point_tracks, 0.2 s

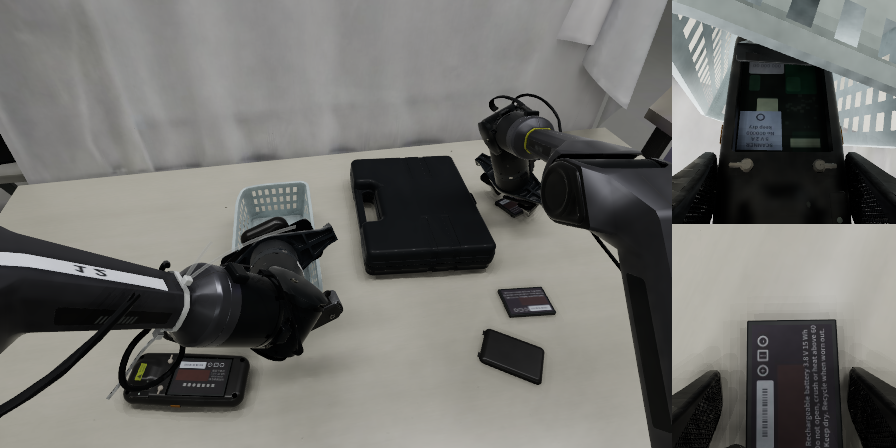R 355 -50 780, 43 44 79, 52 59 -61, 67. L -90 30 553, -19 -23 95, -90 43 -8, 69. Camera 516, 0 -73 -69
0: (510.9, 164.6, 0.685)
1: (498.4, 187.0, 0.807)
2: (533.8, 211.2, 0.753)
10: (276.3, 275.1, 0.438)
11: (242.9, 259.2, 0.549)
12: (300.9, 231.5, 0.556)

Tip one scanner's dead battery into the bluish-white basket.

0: (510.9, 164.6, 0.685)
1: (498.6, 187.1, 0.807)
2: (533.7, 211.1, 0.754)
10: (271.8, 280.3, 0.437)
11: (242.1, 254.9, 0.547)
12: (293.7, 232.6, 0.552)
